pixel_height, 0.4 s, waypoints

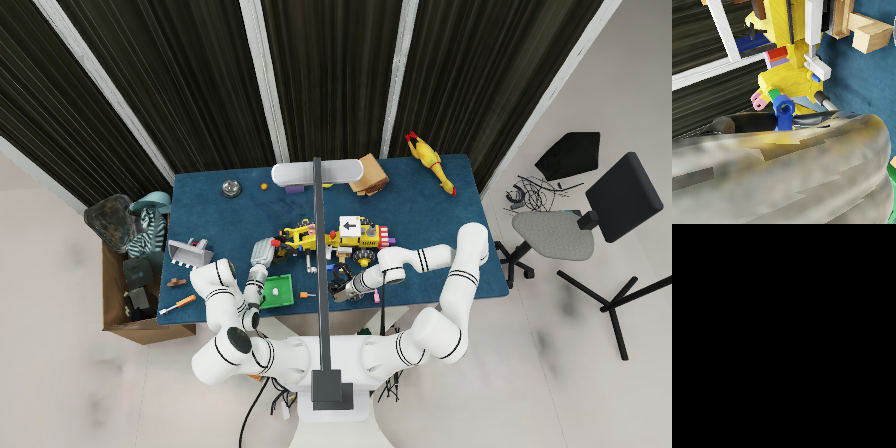R -7 1214 458, -37 29 88, -16 92 -37, 14, tips -5 94 116, -20 108 145, -18 82 83, -33 77 73, -53 77 67. L -178 1301 555, 72 63 31, -26 -16 95, 8, tips -6 99 127, 14 108 156, 19 77 104, 39 77 99, 54 76 80. Camera 1356, 0 89 45, 100 0 0

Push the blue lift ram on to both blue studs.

R320267085510526531486t500500501i500500500 L287251055500500500492t500500501i500499500r500500500
